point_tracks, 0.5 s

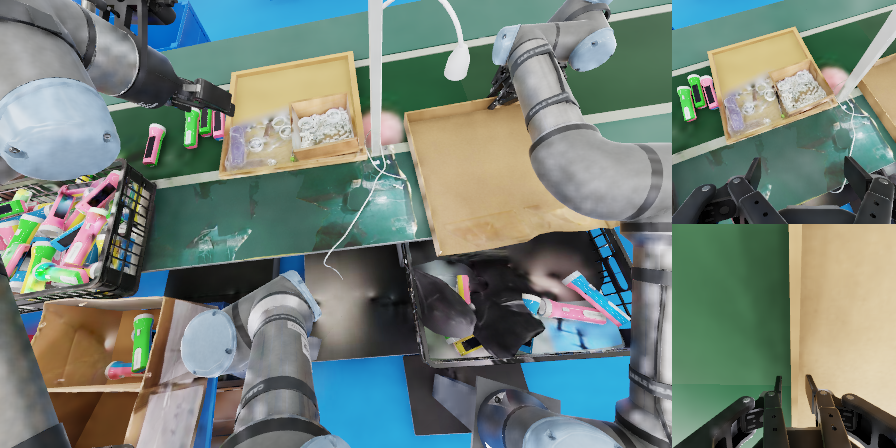R 491 -385 891, -24 38 89, 8 92 -37, 29. L -220 -204 500, 26 -6 96, 95 19 -25, 87. Camera 751, -14 -40 -90
0: (522.8, 69.3, 0.784)
1: (488.9, 96.5, 0.900)
2: (493.4, 108.4, 0.881)
10: (151.5, 80.2, 0.385)
11: (238.0, 111.9, 0.487)
12: (187.1, 106.4, 0.514)

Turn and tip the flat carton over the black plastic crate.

0: (548.1, 55.4, 0.681)
1: (503.1, 80.4, 0.808)
2: (514.9, 109.4, 0.768)
